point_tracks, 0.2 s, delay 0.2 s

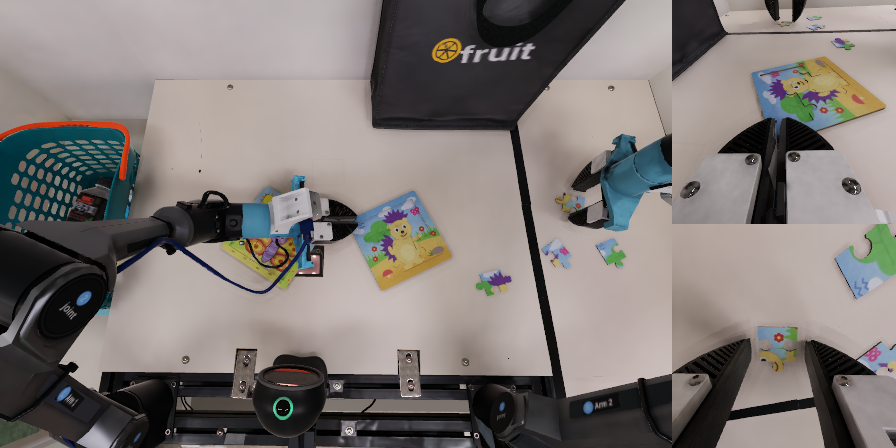R 461 -42 598, 5 26 97, -28 93 -23, 52. L 25 -4 589, 92 0 40, 11 96 -26, 4. Camera 585, -1 -28 -96
0: (634.5, 176.2, 0.482)
1: (581.4, 184.6, 0.606)
2: (577.6, 219.2, 0.589)
10: (286.4, 221.3, 0.541)
11: (350.1, 227.7, 0.586)
12: (348.6, 215.5, 0.592)

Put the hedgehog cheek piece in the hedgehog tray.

0: (629.4, 177.9, 0.489)
1: (578.6, 185.8, 0.613)
2: (575.2, 220.2, 0.596)
10: (283.9, 226.5, 0.556)
11: (343.6, 233.6, 0.611)
12: (342.1, 222.1, 0.617)
